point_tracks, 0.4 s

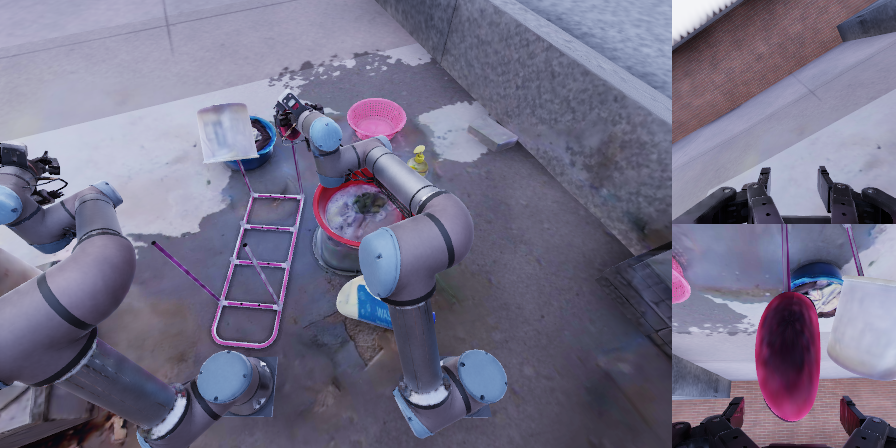R -142 -374 1032, -39 -50 77, -91 34 -24, 87. L -853 -196 892, -44 -52 73, 83 7 55, 48. Camera 1215, -3 -54 -84
0: (304.3, 118.5, 0.940)
1: (307.9, 105.5, 1.045)
2: (277.0, 113.9, 1.020)
10: (21.5, 171.6, 0.804)
11: (49.7, 156.7, 0.911)
12: (17.1, 152.2, 0.873)

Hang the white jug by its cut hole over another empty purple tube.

0: (340.6, 141.6, 0.895)
1: (340.8, 140.5, 1.021)
2: (309.1, 140.0, 0.980)
10: (21.3, 171.7, 0.804)
11: (49.6, 156.7, 0.910)
12: (16.9, 152.2, 0.873)
